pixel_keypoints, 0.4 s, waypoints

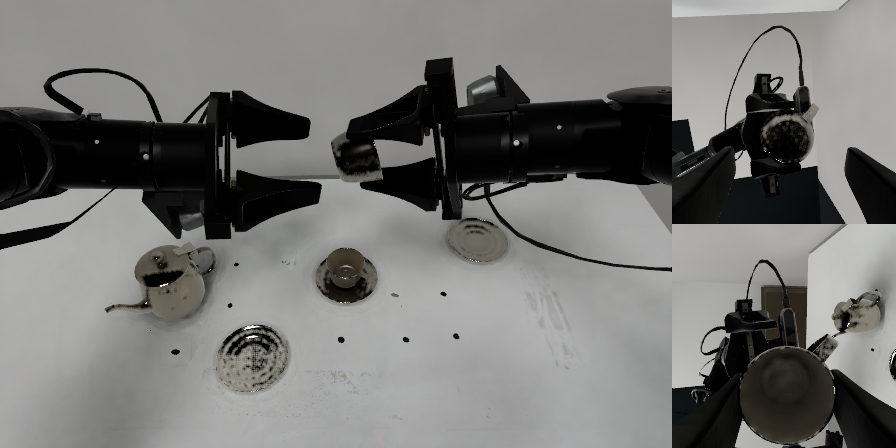R 29 -64 397, -94 0 34, 26 63 73, 55. L -33 -59 392, 98 -2 22, -15 -78 60, 79. Camera 538, -2 -68 -73

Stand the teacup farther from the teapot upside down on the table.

R671385500525360517537430485 L382390508510345502527450509
